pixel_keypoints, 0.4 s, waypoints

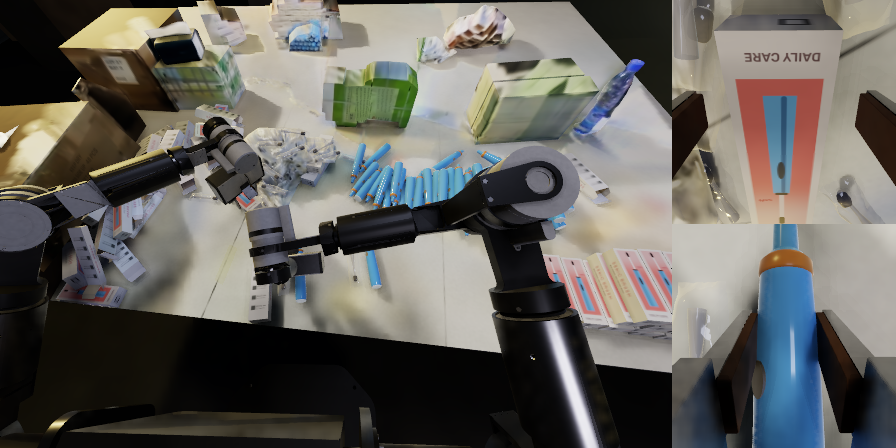R -100 100 701, 0 6 100, 99 -11 1, 23. L -279 -78 805, -10 40 91, -66 65 -36, 61. Base. Head 0 46. Camera 686, -5 -52 -85

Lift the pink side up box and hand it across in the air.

R457564515461558513467556512 L403435522401480517424453521 B500500500 E500499
